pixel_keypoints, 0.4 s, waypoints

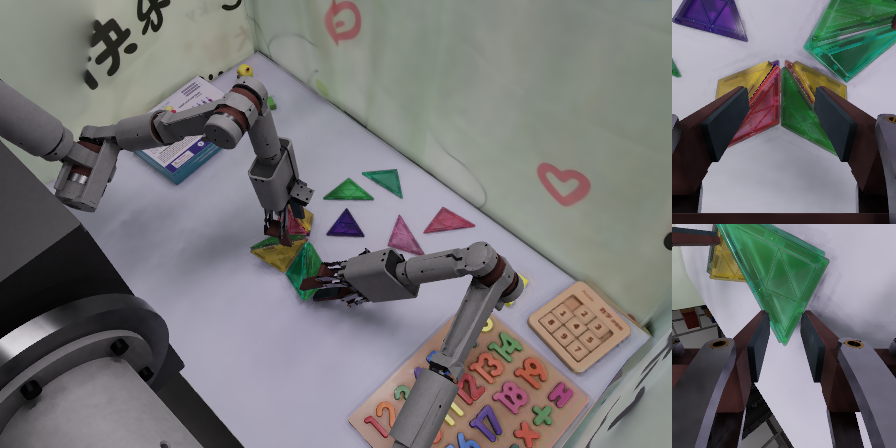R -37 112 948, -72 21 66, 63 59 50, 26. L -78 7 992, 11 57 81, -33 79 -51, 54. Camera 892, -1 -54 -84

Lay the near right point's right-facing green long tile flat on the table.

R532587457472595466483608457 L442434486446525486463473489
